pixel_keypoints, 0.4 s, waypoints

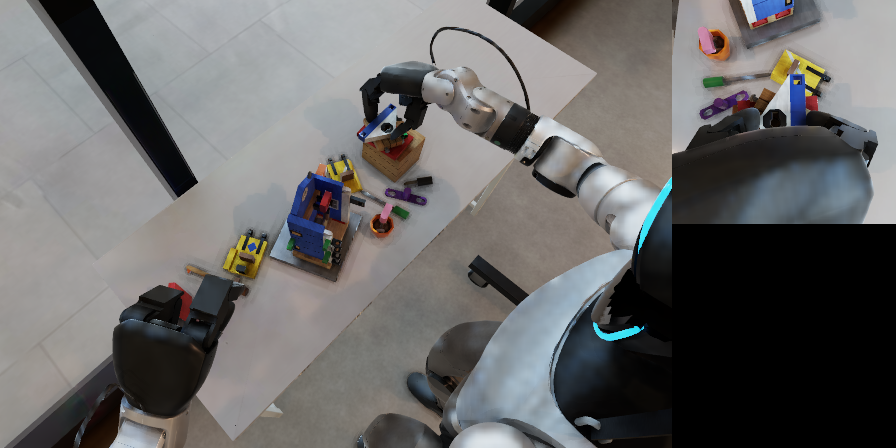R 81 -169 748, -33 70 63, -74 -61 29, 39, tips -21 63 130, -23 110 125, -51 43 53. L -111 75 455, 40 -47 79, 33 -72 -60, 26, tips 20 64 126, 15 91 124, 47 33 51. Camera 719, 0 -41 -91

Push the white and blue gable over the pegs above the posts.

R580243479556352486539334477i500500500 L308737500399588503390625497t500500500i500500500
